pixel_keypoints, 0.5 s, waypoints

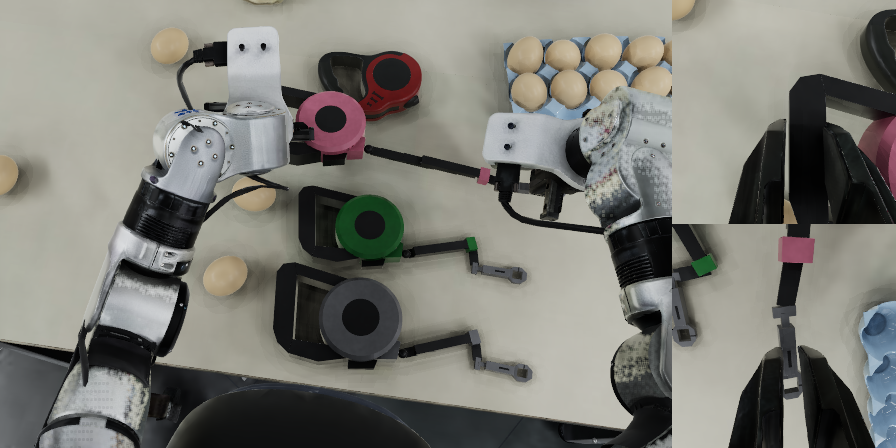R 212 -41 659, -14 19 97, 22 -95 22, 9. L -76 -125 686, -5 -33 94, 100 -3 4, 19. Camera 685, 0 -34 -94

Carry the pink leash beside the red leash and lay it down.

R746380515685442515688415512 L478375507488338504471338506
